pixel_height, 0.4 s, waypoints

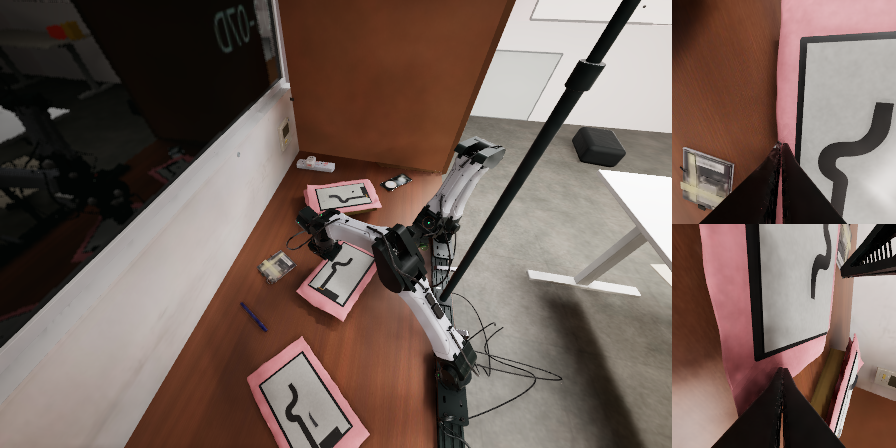R 148 780 599, -72 66 23, -56 -74 37, 0. L -37 773 575, 1 96 30, 82 16 -55, 0. Camera 835, 0 73 69, 100 0 0

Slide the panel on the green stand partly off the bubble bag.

R376252049501498498500 L326258048498501498500
